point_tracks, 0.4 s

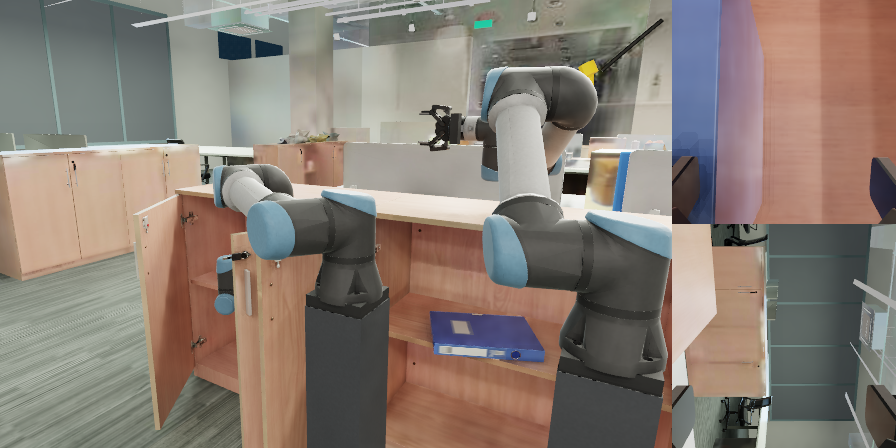R 284 -319 1466, -81 -13 57, 0 -97 -23, 85. L -343 212 1778, 11 -22 97, 0 -98 -22, 85. Camera 678, 0 -97 -22
0: (456.2, 128.5, 1.397)
1: (420.7, 144.1, 1.478)
2: (422.1, 111.9, 1.454)
10: (241.4, 287.2, 1.662)
11: (250.3, 264.2, 1.767)
12: (251.4, 288.9, 1.790)

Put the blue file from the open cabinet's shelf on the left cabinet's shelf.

0: (456.2, 128.5, 1.397)
1: (420.7, 144.2, 1.478)
2: (422.1, 111.9, 1.454)
10: (239.9, 285.2, 1.641)
11: (249.2, 263.3, 1.750)
12: (250.1, 288.7, 1.768)
